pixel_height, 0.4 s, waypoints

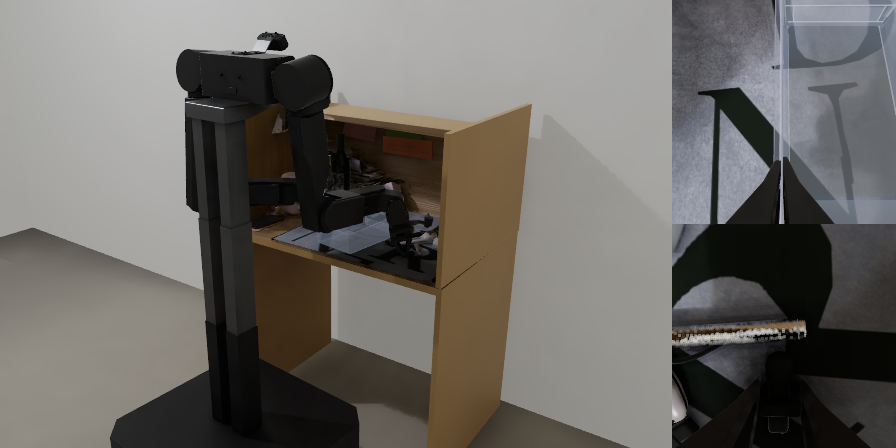R 217 782 1882, 21 98 0, -6 1 -100, 31. L -36 722 2014, 43 79 45, 72 1 -70, 1. Base. Camera 795, 0 34 94, 100 0 0

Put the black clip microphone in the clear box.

R403251017501500502469 L325220073500500500499 B500500500
